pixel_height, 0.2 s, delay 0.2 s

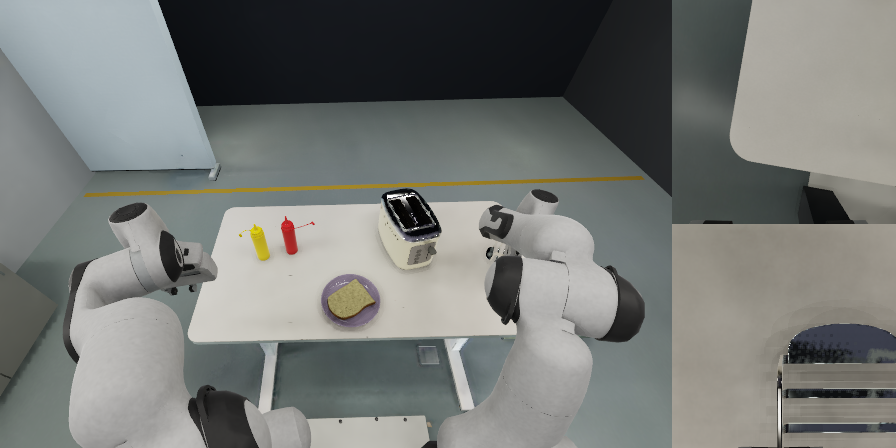R 567 882 651, 0 100 1, 46 -1 89, 2. L -411 709 430, 0 100 -1, 98 0 18, 35. Camera 961, -1 74 68, 100 2 0

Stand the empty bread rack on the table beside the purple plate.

R508256089499500500498 L183289251500500500501
